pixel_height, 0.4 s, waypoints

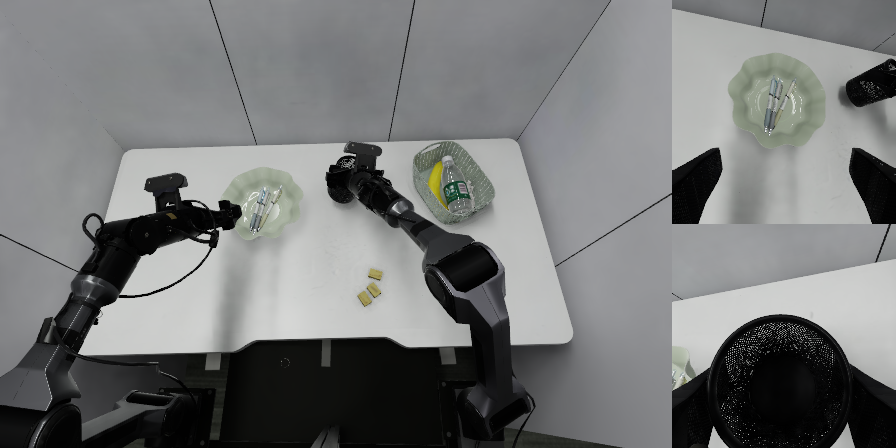R 19 786 515, -22 70 68, 96 26 3, 80. L -261 664 340, 25 78 57, 95 -30 0, 99. Camera 899, -2 90 43, 100 2 0

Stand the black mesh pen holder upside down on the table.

R350170146491521536493 L230202246491493469501
